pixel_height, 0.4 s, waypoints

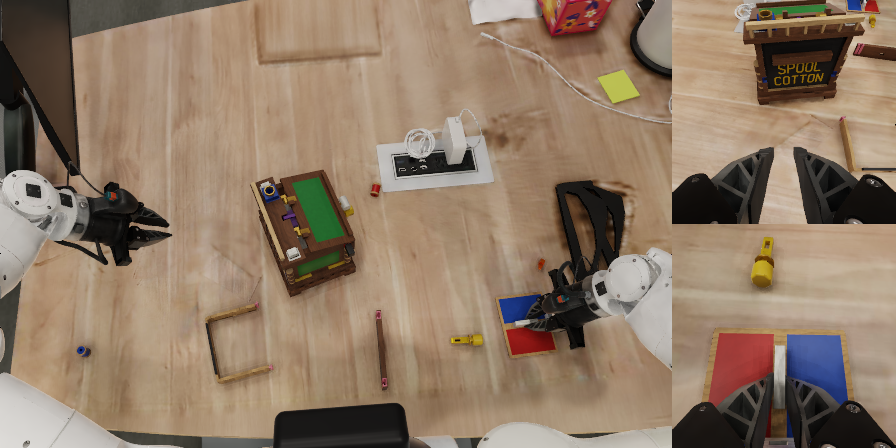R 369 1152 300, -50 87 -6, -13 0 99, 8. L -319 978 421, 62 76 18, 27 0 -96, 17. Camera 1169, -1 91 40, 100 1 0

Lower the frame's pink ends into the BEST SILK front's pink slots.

R535321031498500502492 L165241182500500498505
